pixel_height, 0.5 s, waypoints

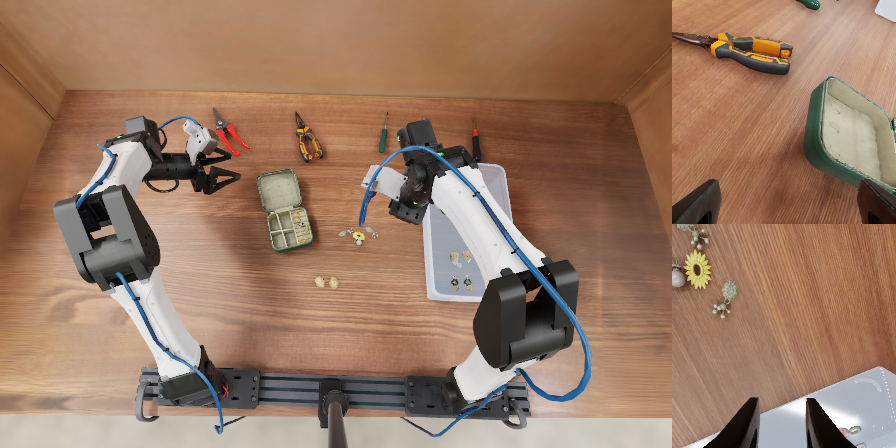R 142 737 336, -9 98 19, 37 -14 92, 24. L -244 762 448, 82 48 30, 44 -20 -88, 68. Camera 857, 0 93 37, 100 0 0

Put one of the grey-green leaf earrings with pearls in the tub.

R344224060491400480501 L231166095501501501501
